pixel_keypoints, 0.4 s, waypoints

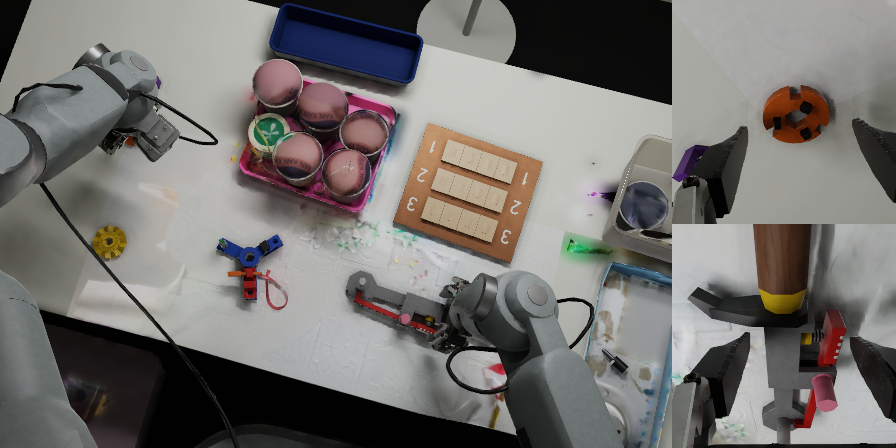R 156 143 1284, -25 14 96, -31 92 -21, 67. L -337 -156 1359, -21 4 98, -67 72 -17, 67. Camera 1317, 0 -22 -97

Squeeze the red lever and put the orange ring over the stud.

R627633509605598508589676509 L295343509278389508317331508
